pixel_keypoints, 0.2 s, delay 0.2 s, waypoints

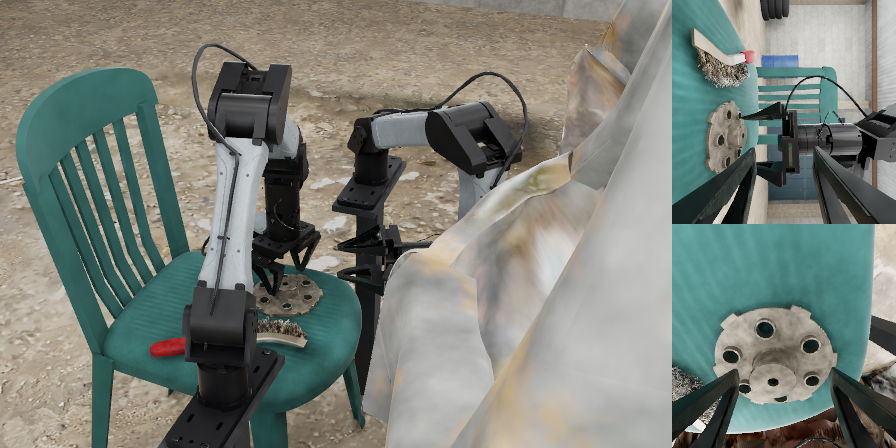R -88 91 1497, 0 85 53, 54 -45 71, 82. L 16 62 1420, -100 4 -6, 0 -85 -53, 53. Camera 1296, 0 -85 -52

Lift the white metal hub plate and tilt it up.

R448501500433609500465568498 L581551501510531501510581499
